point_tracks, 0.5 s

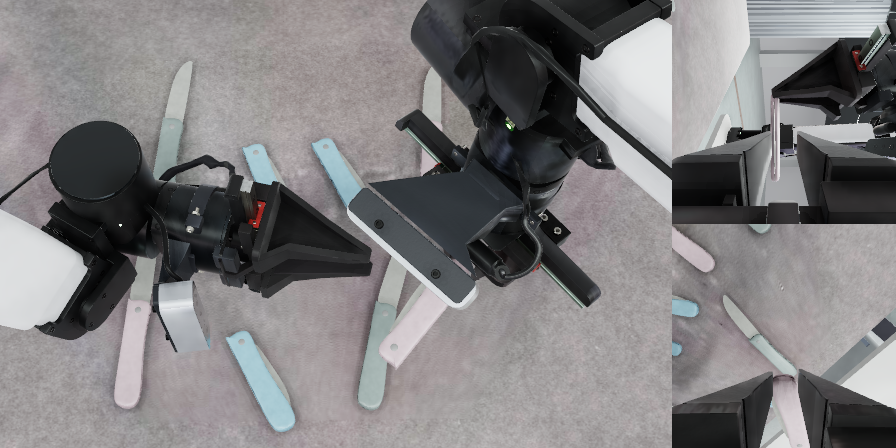R 93 26 636, -13 51 85, 64 70 -33, 19. L 13 25 636, 97 20 -10, -1 -41 -91, 19. Camera 723, 2 -41 -91
0: (516.8, 165.1, 0.533)
1: (448.2, 241.2, 0.642)
2: (485.5, 280.1, 0.629)
10: (193.0, 225.0, 0.648)
11: (354.6, 248.7, 0.618)
12: (354.1, 268.9, 0.653)

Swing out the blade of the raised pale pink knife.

0: (511.5, 150.4, 0.534)
1: (452.8, 244.1, 0.637)
2: (474.7, 261.5, 0.631)
10: (226.1, 218.9, 0.654)
11: (381.1, 263.7, 0.619)
12: (378.7, 283.4, 0.653)
